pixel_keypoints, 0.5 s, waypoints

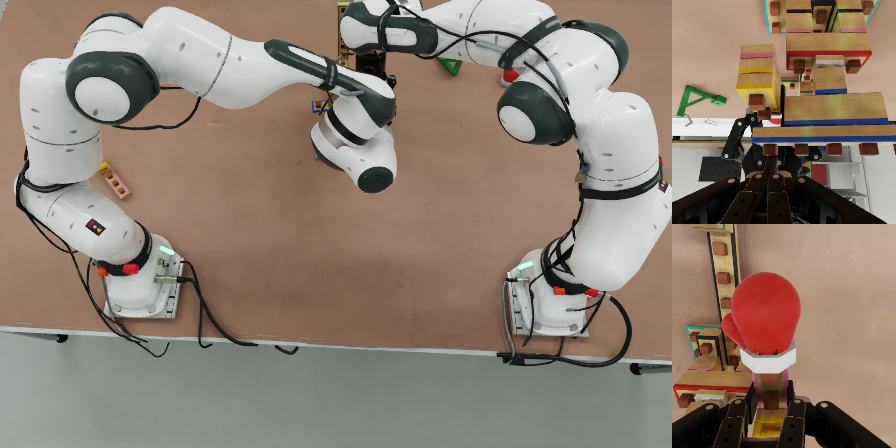R 89 -314 1192, 3 65 76, 100 -6 2, 32. L 80 -315 1088, 2 -66 75, -100 -1 1, 0. Camera 1138, -1 -36 -93

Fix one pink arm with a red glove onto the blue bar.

R530266501526328501534327501 L534346500529311499534311500
